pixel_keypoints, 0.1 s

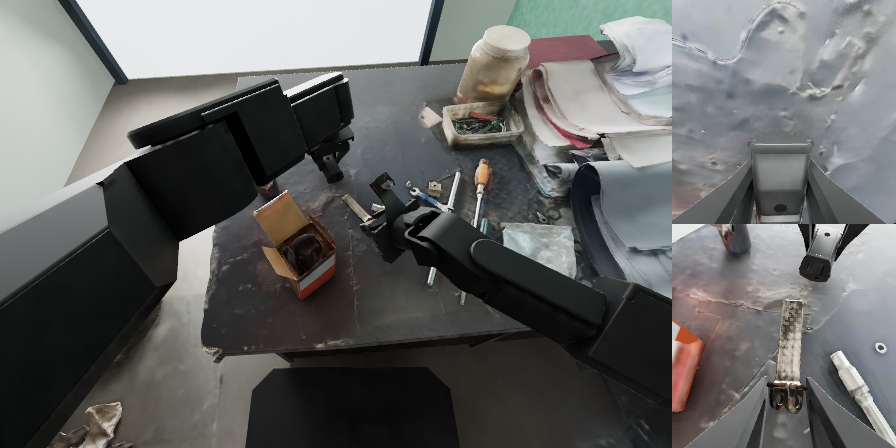R 67 0 571, -51 -14 85, 74 -58 35, 30. L -20 -138 677, 2 51 86, 91 -36 19, 34. Base. Camera 547, -2 -50 -86

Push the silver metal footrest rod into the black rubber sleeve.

R578490547528489541534479524 L489346500495408495487411505 B500500500
